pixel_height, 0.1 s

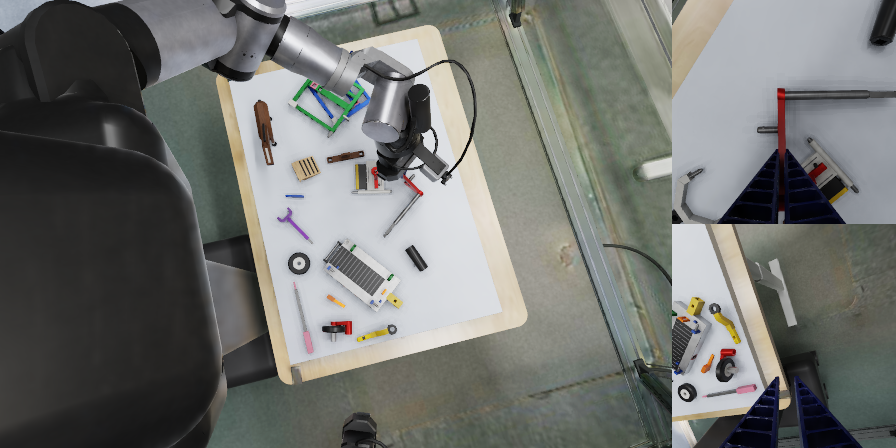R 47 843 -238, 19 96 20, -5 22 -98, 17. L 154 940 274, 26 94 -21, -63 0 -77, 7. Camera 995, 0 99 17, 100 0 0

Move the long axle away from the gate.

R361424153500500500499 L408175089500484499493
